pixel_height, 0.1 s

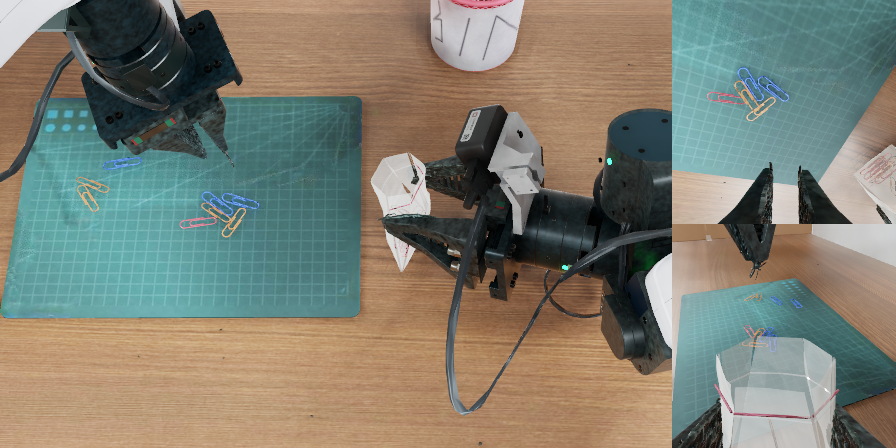R 37 645 390, -92 19 35, 36 2 93, 48. L -117 606 424, 24 97 3, 90 -24 38, 14. Camera 715, -3 87 50, 100 3 0

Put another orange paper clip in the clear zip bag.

R412202070500500500495 L152132108500481507499
